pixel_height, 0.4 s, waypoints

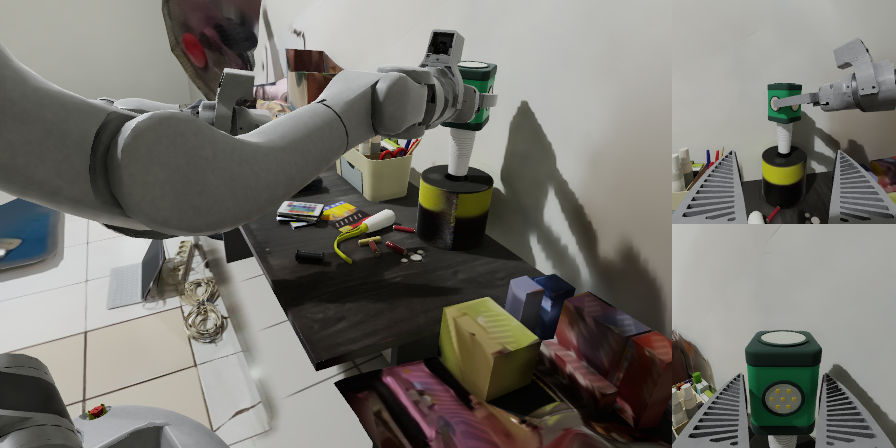R 237 214 879, 47 20 86, 88 0 -48, 94. L 0 261 838, 97 9 23, 23 0 -97, 118. Camera 514, 0 48 88, 100 0 0

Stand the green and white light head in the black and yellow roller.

R465102289500500500459 L336129252500500500501
